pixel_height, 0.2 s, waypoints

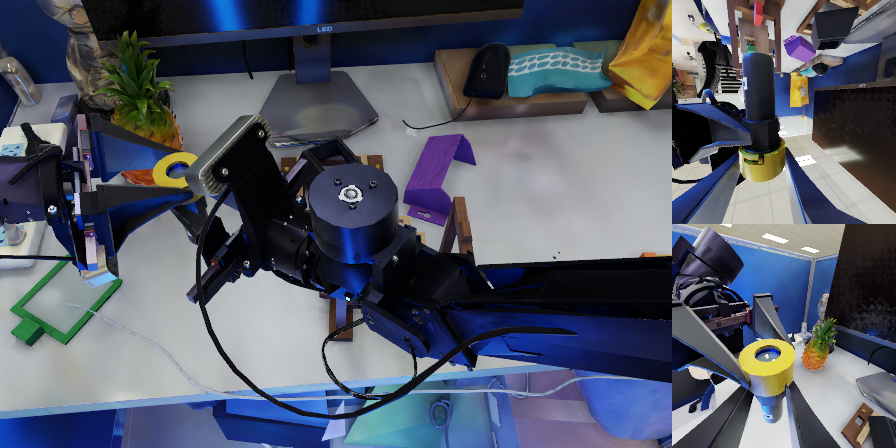R -134 374 313, -86 9 50, 50 0 87, 31. L -142 344 314, 92 24 31, -32 -1 95, 43. Camera 607, 0 80 61, 100 0 0

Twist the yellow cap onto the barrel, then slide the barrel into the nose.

R192200233500482499469 L175178262500502500457
